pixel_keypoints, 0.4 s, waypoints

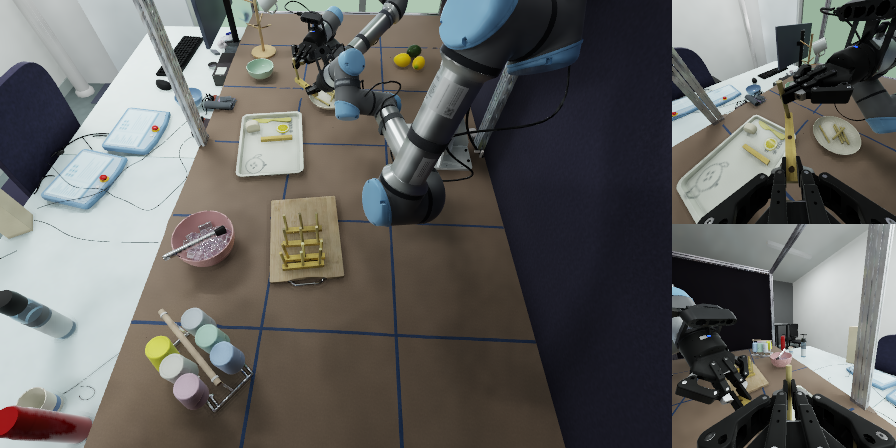R -149 -596 1279, -46 81 -36, -88 -38 29, 8. L -84 -499 1279, -43 -9 90, 80 -50 34, 18. Camera 1015, -1 -57 -82

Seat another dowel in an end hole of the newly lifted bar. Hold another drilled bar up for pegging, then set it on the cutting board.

R478241522464262509460262506 L491287500480300497476303502
